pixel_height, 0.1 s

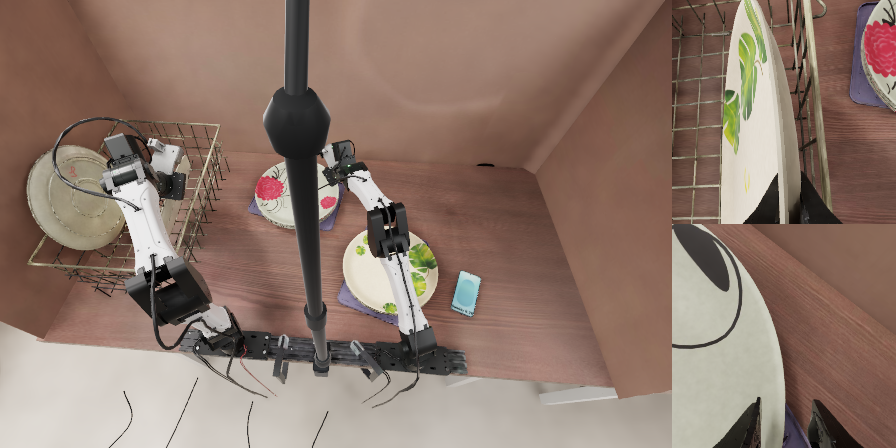R 8 885 804, -25 70 66, 83 -20 52, 20. L -407 668 549, -2 78 62, 99 10 -10, 5. Camera 964, 2 84 54, 100 -2 0

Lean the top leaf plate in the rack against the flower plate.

R332171078500500500499 L167184297498497510495
